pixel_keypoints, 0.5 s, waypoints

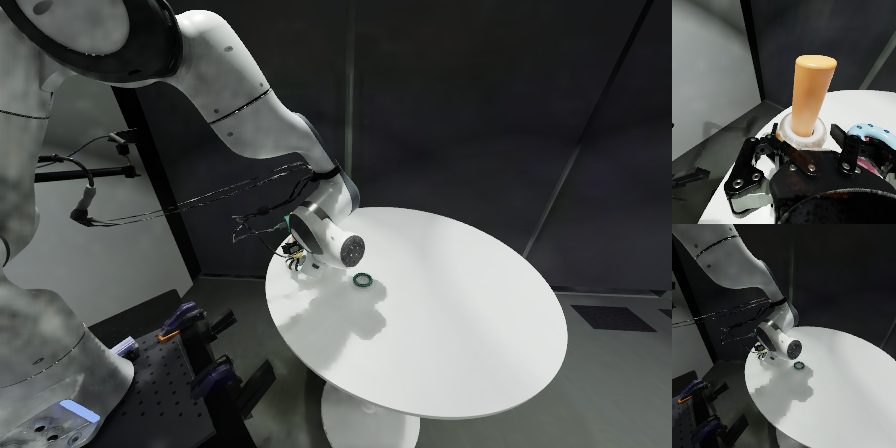R -123 60 776, -47 0 88, 85 -27 45, 88. Camera 513, -2 -87 -49

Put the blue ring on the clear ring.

R487540441456543449486526451
